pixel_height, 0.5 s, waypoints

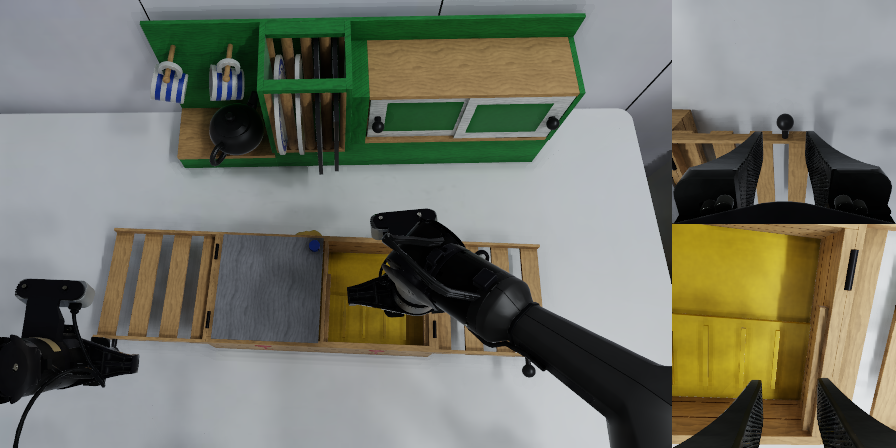R 101 689 148, 9 99 7, 99 -9 7, 28. L -312 687 72, 2 99 17, -100 1 4, 33. Camera 799, 0 94 35, 100 0 0

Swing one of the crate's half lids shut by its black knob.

R544377111514512511505 L095356112500500500501
